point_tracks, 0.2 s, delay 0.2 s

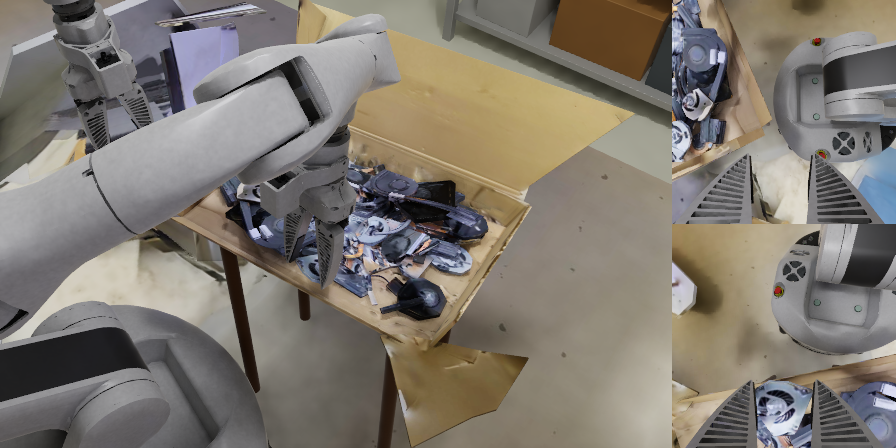R -40 63 1189, -10 77 63, -71 -50 50, 63. L -328 -118 1254, 13 73 67, -83 45 -33, 63. Camera 1124, 0 -61 -79
0: (316.2, 203.2, 1.114)
1: (329.0, 281.0, 1.168)
2: (290.7, 251.8, 1.210)
10: (104.8, 85.3, 1.174)
11: (104.7, 160.7, 1.240)
12: (153.0, 138.8, 1.268)

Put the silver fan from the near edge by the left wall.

0: (313.7, 198.8, 1.117)
1: (316.6, 269.0, 1.182)
2: (297.4, 253.4, 1.204)
10: (104.6, 85.4, 1.174)
11: (104.3, 160.9, 1.240)
12: (153.1, 138.8, 1.268)
